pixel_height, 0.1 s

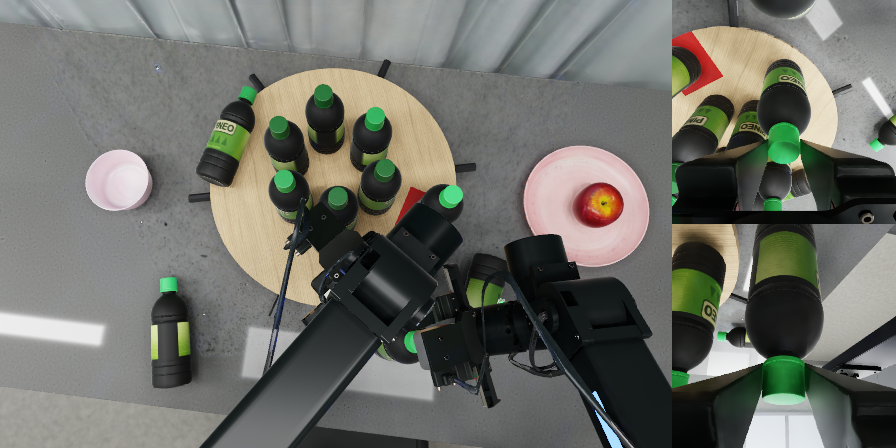R 107 605 -47, -68 71 -18, 24 -2 -97, 29. L 13 606 47, -17 97 18, -76 -1 -65, 29. Camera 853, -1 98 18, 100 1 0

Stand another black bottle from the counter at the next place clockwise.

R420341247500500500489 L349269242500498500471
